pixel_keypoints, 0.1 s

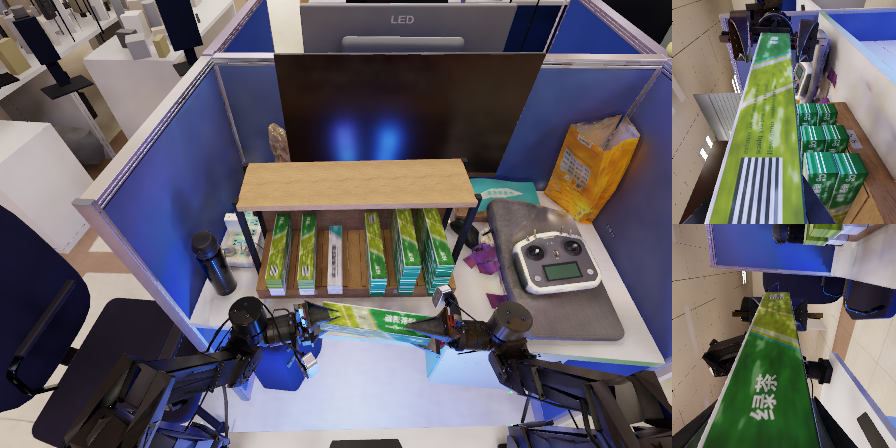R 151 219 685, -100 -3 8, 4 61 79, 58. L 4 196 710, 98 -17 11, 2 63 78, 33. Camera 849, -3 -66 -75

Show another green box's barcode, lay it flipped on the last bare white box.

R634667500576651504571670497 L445656499502642480502636517
